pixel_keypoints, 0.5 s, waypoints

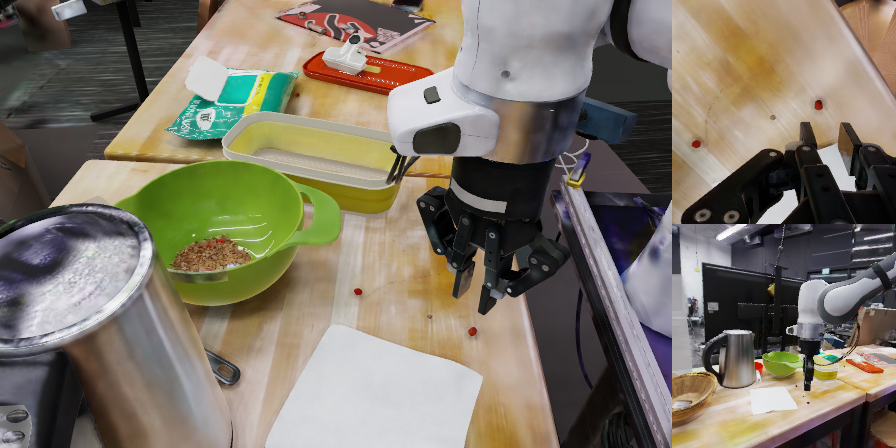R 130 63 501, 3 76 65, 72 44 -54, 24. Camera 439, 0 -76 -65

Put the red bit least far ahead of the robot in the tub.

R660516589620633573657666578
